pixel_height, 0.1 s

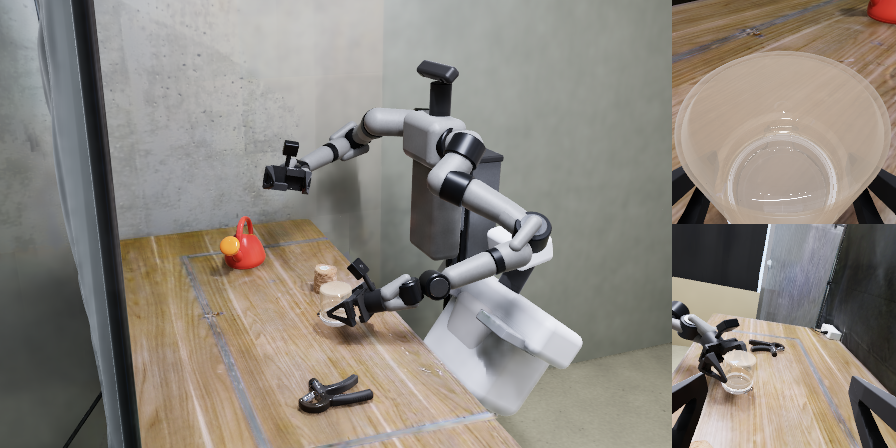R -128 554 1835, 19 -6 -98, -97 -19 -18, 89. L 6 779 1532, -84 35 40, 43 -1 90, 79. Camera 845, 0 34 94, 100 0 0

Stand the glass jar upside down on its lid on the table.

R290185291500500500501 L338308063500501501460
